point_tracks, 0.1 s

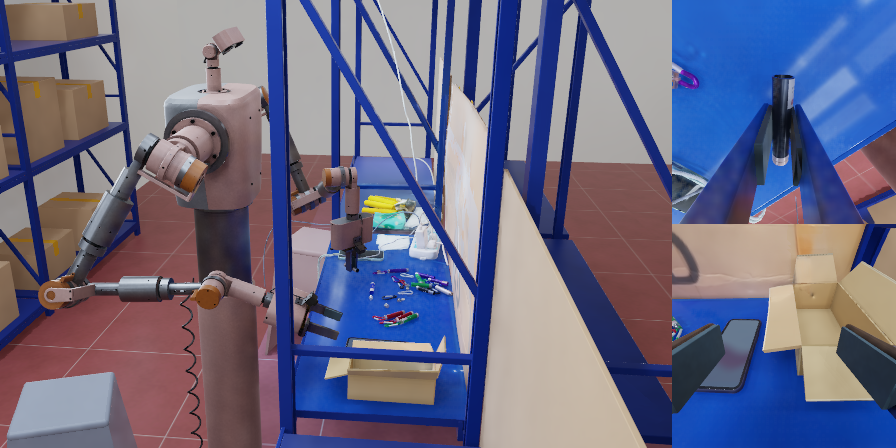R -4 235 1552, 94 35 4, -10 37 -92, 78. L 48 131 2050, 0 94 35, -80 21 -57, 12. Camera 867, 0 -94 -34
0: (286.2, 307.0, 1.548)
1: (336.6, 314.2, 1.598)
2: (332.3, 335.6, 1.507)
10: (352.0, 230.0, 2.008)
11: (347.6, 267.6, 2.041)
12: (355.6, 265.1, 2.059)

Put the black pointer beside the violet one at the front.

0: (286.3, 306.9, 1.548)
1: (336.6, 314.2, 1.598)
2: (332.3, 335.6, 1.507)
10: (346.9, 230.0, 1.998)
11: (342.9, 267.7, 2.031)
12: (350.1, 265.7, 2.045)
